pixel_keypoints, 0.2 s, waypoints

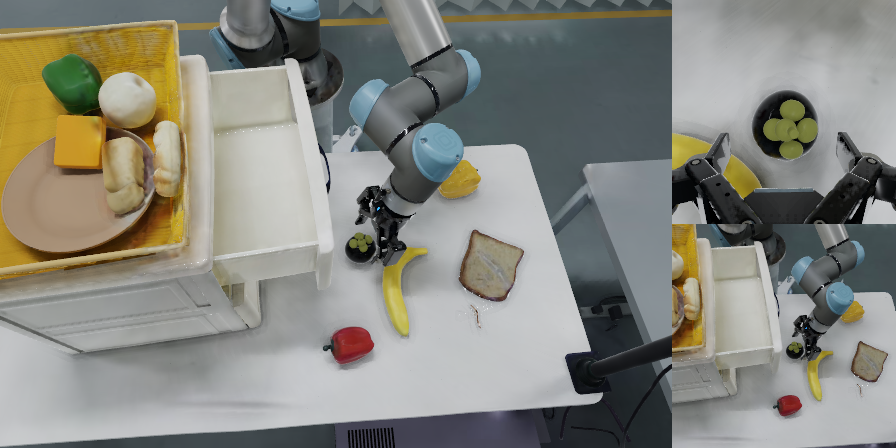R 63 38 891, -29 49 82, -32 -86 40, 88. Camera 862, 1 -47 -88

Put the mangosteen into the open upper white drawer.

R549489517537567516519499514
